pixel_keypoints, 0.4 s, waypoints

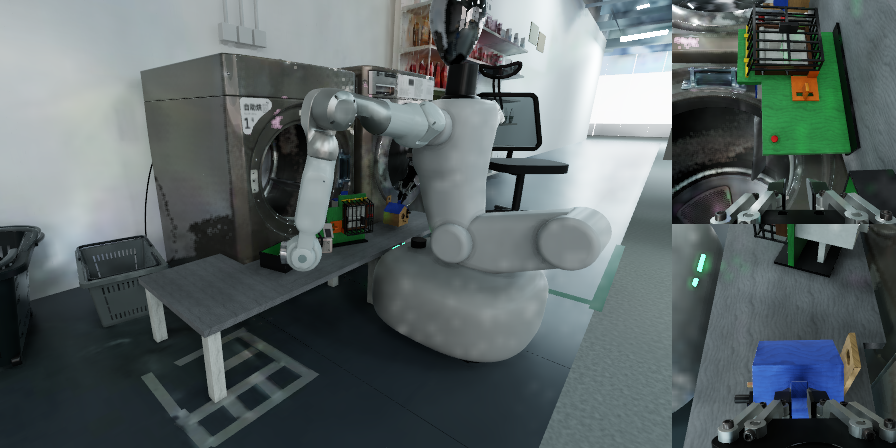R 320 -111 1733, -40 90 -19, -74 -19 64, 16. L -95 29 1199, -3 -15 99, 1 99 15, 20. Camera 758, 1 -96 -29

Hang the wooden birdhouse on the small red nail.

R573431407570466403565465396 L471523500473523501472502499
